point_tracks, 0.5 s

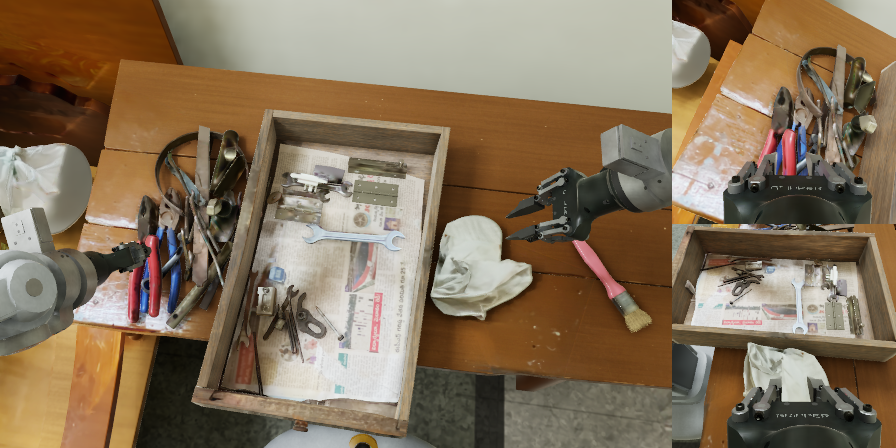R 244 3 833, -51 27 82, 10 -92 37, 30. L -303 45 918, 14 -11 98, 94 -29 -17, 35. Camera 951, 0 -36 -93
0: (585.9, 199.7, 0.735)
1: (512.7, 243.0, 0.824)
2: (512.4, 209.7, 0.842)
10: (94.5, 267.9, 0.800)
11: (152.7, 248.1, 0.914)
12: (120.4, 258.5, 0.923)

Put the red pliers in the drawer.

0: (594.5, 201.3, 0.733)
1: (520.2, 244.5, 0.822)
2: (519.9, 211.0, 0.840)
10: (94.4, 267.9, 0.800)
11: (152.9, 248.1, 0.914)
12: (119.9, 258.7, 0.923)
